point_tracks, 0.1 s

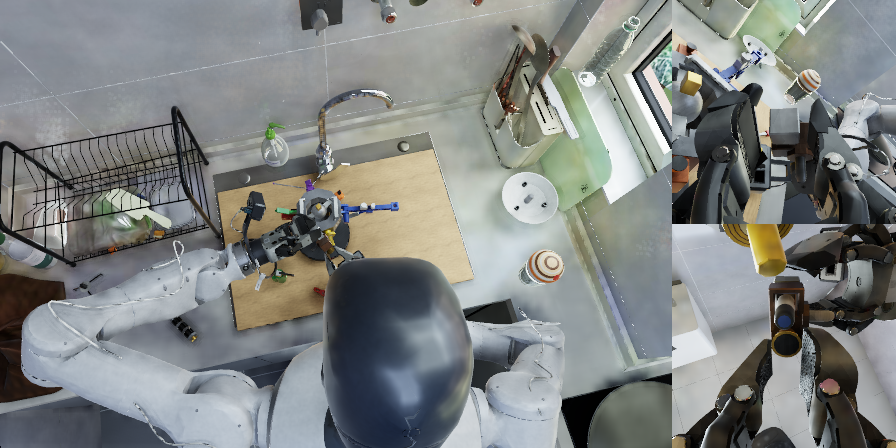R -10 62 1031, -58 -76 -28, -80 59 5, 19. L -48 12 1027, 92 -39 8, 26 44 -86, 29. Camera 1243, -1 -32 -95
0: (362.7, 292.2, 1.065)
1: (338.8, 247.2, 1.030)
2: (324.4, 257.8, 1.032)
10: (262.5, 251.2, 1.017)
11: (316.3, 234.6, 1.006)
12: (311.3, 224.5, 1.048)

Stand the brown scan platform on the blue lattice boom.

0: (362.7, 292.3, 1.065)
1: (335.3, 249.9, 1.031)
2: (328.0, 255.3, 1.032)
10: (262.2, 251.2, 1.017)
11: (316.3, 235.1, 1.003)
12: (310.5, 223.7, 1.051)
